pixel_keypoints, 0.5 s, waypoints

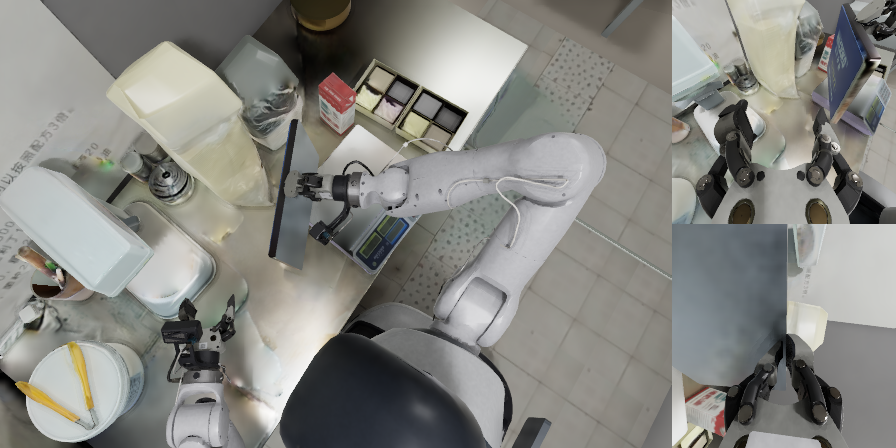R -109 -86 900, -96 -6 26, -24 -24 -94, 3. L -273 165 875, -6 -88 47, 100 -7 -1, 83. Camera 1214, 0 -22 -98

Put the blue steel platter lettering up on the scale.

R535418540486398517485394524 L414638569444567561407559565
